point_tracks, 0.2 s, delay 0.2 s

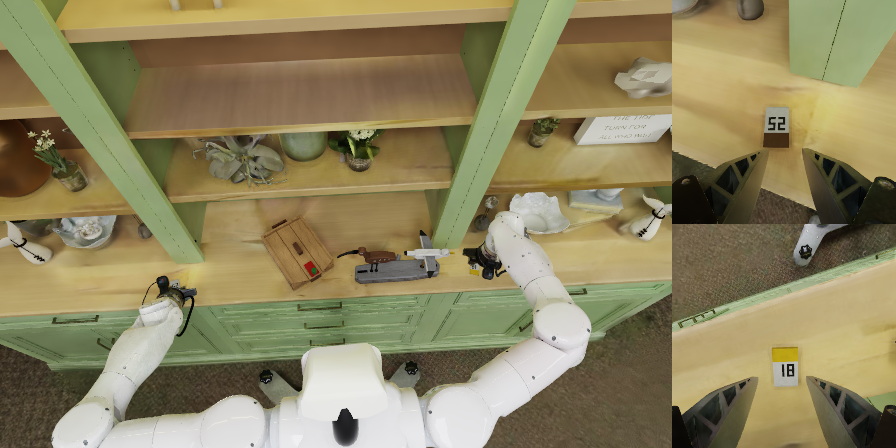R 480 132 1329, 7 39 92, -97 -20 16, 44. L -524 226 1311, -25 -8 96, 93 -30 22, 28. Camera 1265, -2 -54 -84
0: (490.3, 251.7, 1.219)
1: (490.0, 265.6, 1.324)
2: (470.3, 261.5, 1.334)
10: (171.2, 302.6, 1.195)
11: (184.0, 290.4, 1.316)
12: (169.0, 295.4, 1.305)

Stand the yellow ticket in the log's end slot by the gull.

0: (490.6, 251.5, 1.218)
1: (490.6, 265.5, 1.323)
2: (470.5, 261.3, 1.334)
10: (168.9, 301.2, 1.197)
11: (181.1, 289.3, 1.318)
12: (165.9, 294.8, 1.306)
